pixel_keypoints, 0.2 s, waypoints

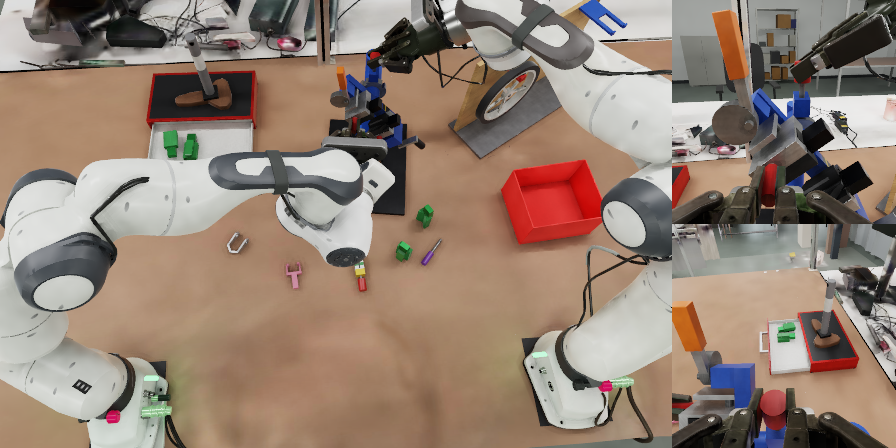R 82 -356 1087, -82 19 54, 6 -91 41, 23. L 40 -213 1100, 8 -78 63, 100 7 -4, 13. Camera 1267, -1 -41 -91

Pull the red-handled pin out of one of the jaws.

R588223501537270499538240504 L508421525516365524508364524
